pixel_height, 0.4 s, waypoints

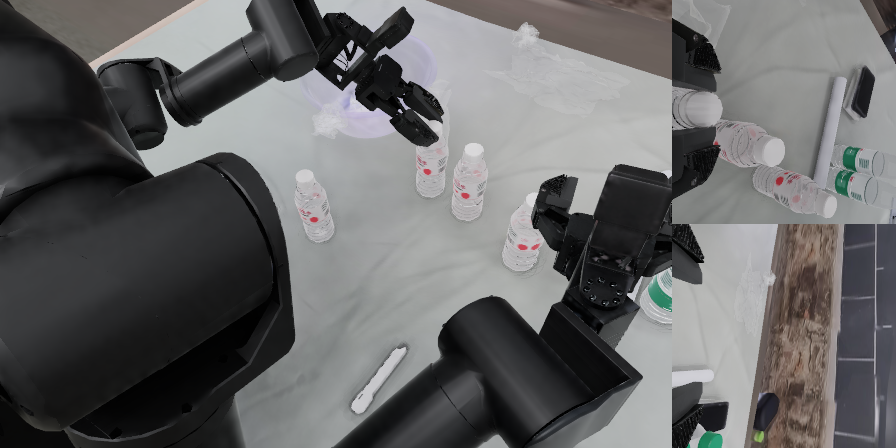R 278 487 383, 46 25 85, 88 -2 -47, 82. L 93 607 646, 70 68 -22, -30 -1 -95, 33. Camera 776, -12 80 59, 99 15 0

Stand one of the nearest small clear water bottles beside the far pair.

L435128170501499499530
